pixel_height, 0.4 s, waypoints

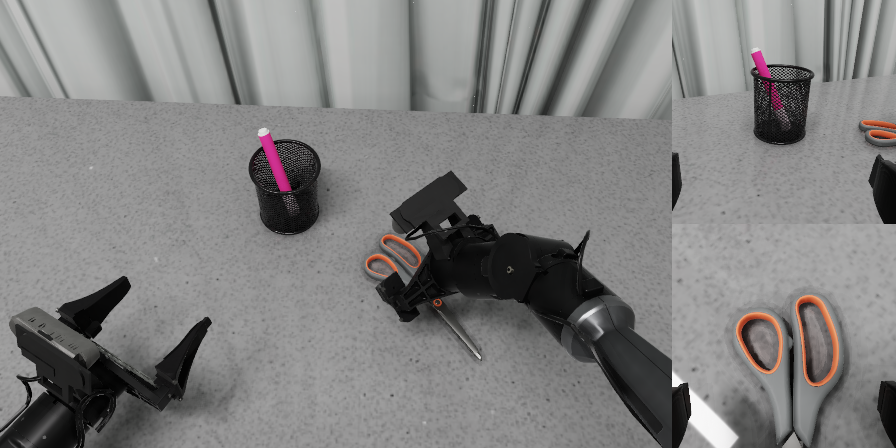R 99 617 365, -36 82 44, 77 0 64, 100. L -192 564 279, 51 6 86, 86 0 -51, 99. Camera 669, 0 82 57, 100 0 0

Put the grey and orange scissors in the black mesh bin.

R396258020500499501500 L158311106500500500501
